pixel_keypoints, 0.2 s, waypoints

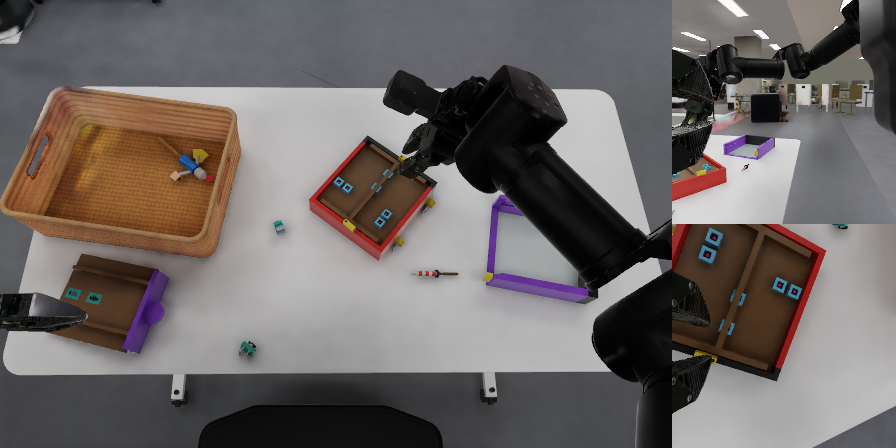R 126 -118 892, -33 15 93, 32 -91 26, 28. L -312 106 581, 99 1 17, -16 41 90, 18. Camera 872, 2 -39 -92

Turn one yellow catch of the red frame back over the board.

R610376507568417504578386505 L137633501247637504235624496
